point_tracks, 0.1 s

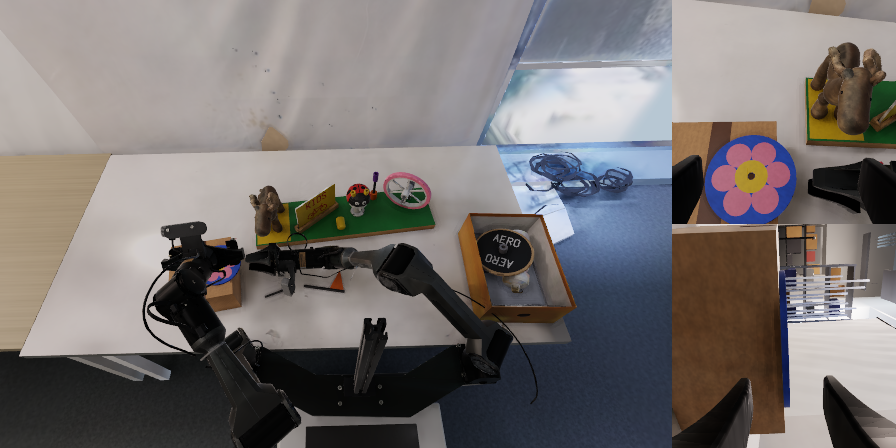R -231 107 965, -100 6 -2, -2 -55 -83, 41. L -281 51 786, -10 -29 95, 99 -13 7, 90. Camera 966, -1 -55 -84
0: (295.8, 260.1, 0.968)
1: (254.8, 267.5, 0.991)
2: (250.0, 257.5, 0.940)
10: (196.8, 268.6, 0.672)
11: (236.1, 243.4, 0.790)
12: (186.7, 250.0, 0.782)

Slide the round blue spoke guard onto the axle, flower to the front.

0: (291.4, 259.9, 0.968)
1: (250.5, 267.4, 0.992)
2: (245.5, 257.2, 0.940)
10: (196.8, 268.6, 0.672)
11: (236.4, 243.3, 0.789)
12: (186.4, 250.0, 0.782)
